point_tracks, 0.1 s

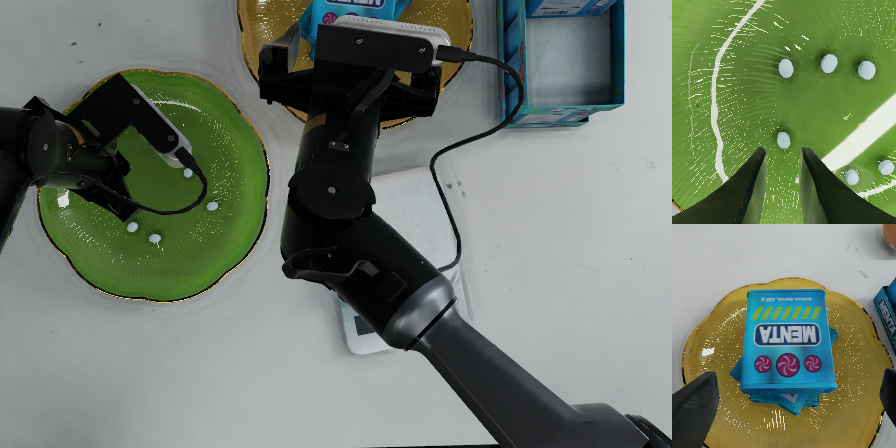R 17 -162 655, 11 -73 68, 99 11 -4, 99. L -236 -62 763, 5 0 100, 68 73 -3, 19. Camera 805, -2 0 -100
0: (341.5, 128.6, 0.574)
1: (289.2, 36.4, 0.657)
2: (421.1, 49.8, 0.653)
10: (61.4, 153.9, 0.643)
11: (122.7, 178.0, 0.762)
12: (97.9, 151.0, 0.763)

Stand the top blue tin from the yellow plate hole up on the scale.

0: (332.2, 129.4, 0.579)
1: (284.0, 37.5, 0.663)
2: (415.3, 52.0, 0.657)
10: (61.6, 154.0, 0.643)
11: (123.2, 178.4, 0.762)
12: (97.8, 150.8, 0.763)
